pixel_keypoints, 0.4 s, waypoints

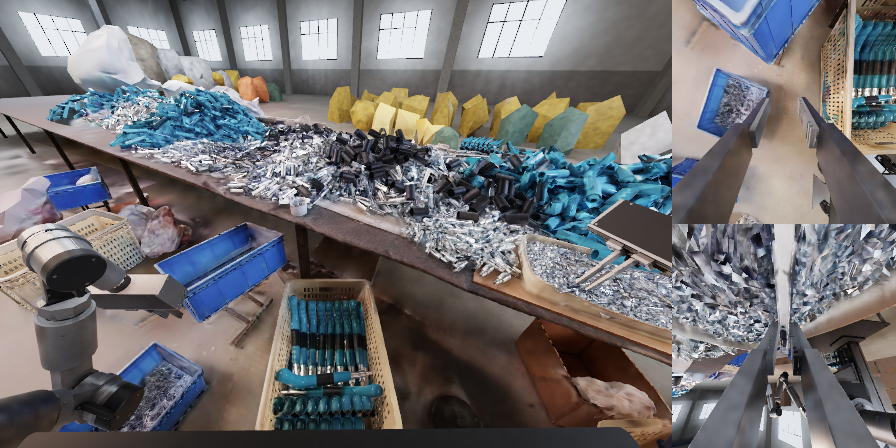R 534 125 480, -58 74 35, 19 54 -82, 10. L -402 221 552, -1 64 77, 100 0 1, 28. Base. Camera 441, 1 -83 -56

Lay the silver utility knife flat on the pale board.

R812414347733484429739492447 L304606500348635500325635500 B500500500
